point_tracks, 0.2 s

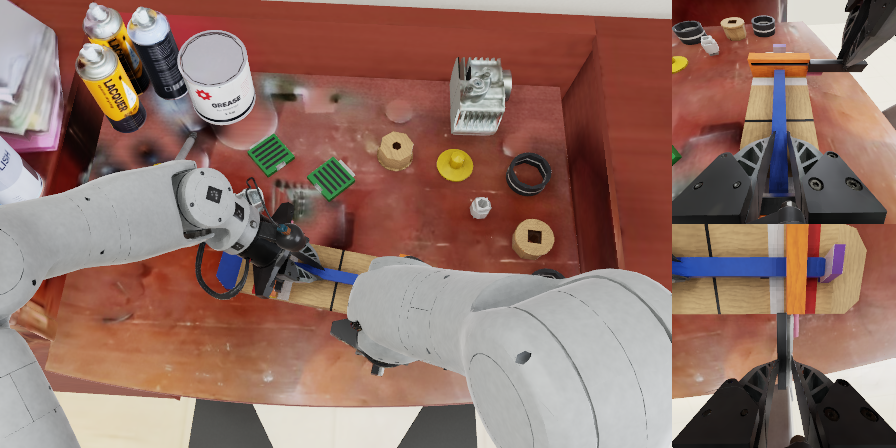R 67 188 908, 0 37 93, 98 20 -8, 17. L -27 76 971, 64 41 64, -21 90 -37, 18. Camera 972, 0 -38 -93
0: (388.0, 334.0, 0.797)
1: (369.1, 348.2, 0.910)
2: (393.8, 353.6, 0.907)
10: (264.3, 242.2, 0.893)
11: (316.3, 283.3, 0.964)
12: (321.4, 261.0, 0.978)

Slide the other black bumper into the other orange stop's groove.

0: (388.0, 332.5, 0.798)
1: (374.6, 348.2, 0.910)
2: (387.8, 351.1, 0.908)
10: (264.2, 242.3, 0.893)
11: (317.4, 278.1, 0.967)
12: (320.1, 266.3, 0.974)
